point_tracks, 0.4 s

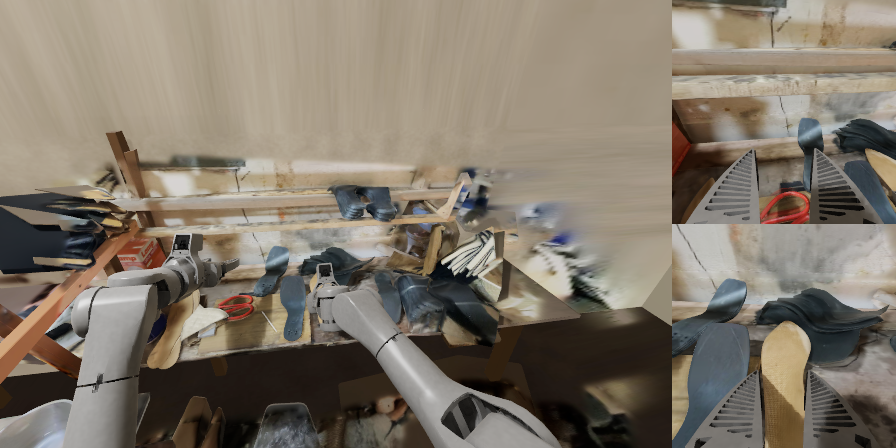R -47 232 878, -13 19 97, 99 -8 15, 60. L -325 109 776, 1 -2 100, 100 0 -1, 72. Base. Camera 642, -1 -89 -46
0: (325.1, 298.5, 0.762)
1: (309.3, 297.2, 0.872)
2: (333.8, 294.3, 0.884)
10: (201.5, 270.2, 0.656)
11: (238.8, 262.0, 0.776)
12: (206.7, 262.1, 0.777)
base: (0.000, 0.000, 0.000)

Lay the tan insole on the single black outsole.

0: (324.6, 298.2, 0.761)
1: (310.8, 296.4, 0.873)
2: (331.4, 294.0, 0.883)
10: (201.5, 270.2, 0.656)
11: (239.0, 262.0, 0.776)
12: (206.4, 262.0, 0.777)
